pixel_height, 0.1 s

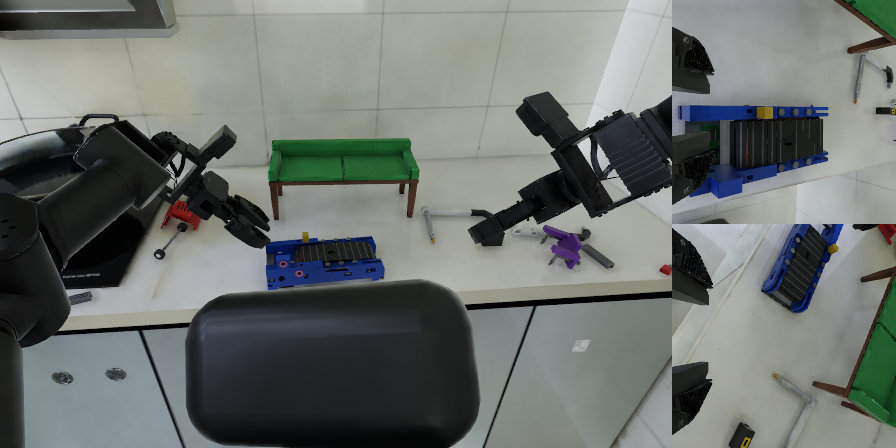R 252 390 573, -36 77 53, 82 -1 57, 53. L -143 482 692, 70 71 10, 15 0 -99, 35. Camera 562, 0 55 83, 100 0 0

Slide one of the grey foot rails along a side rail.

R488228172500500500501 L268234076500500500501
